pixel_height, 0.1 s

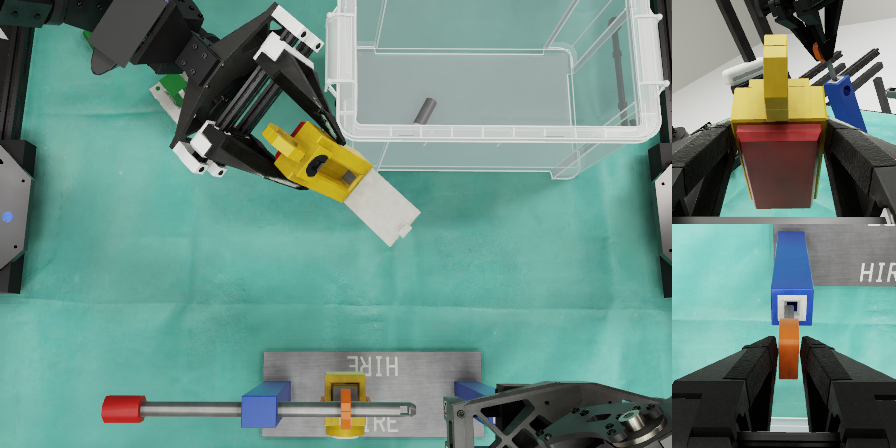R 149 477 -69, 1 100 -3, -100 1 0, 9. L -25 442 142, 69 -14 -71, -63 36 -69, 44. Camera 687, -1 98 19, 100 1 0

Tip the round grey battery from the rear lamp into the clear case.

R519416197500500500491 L288194217467492511488
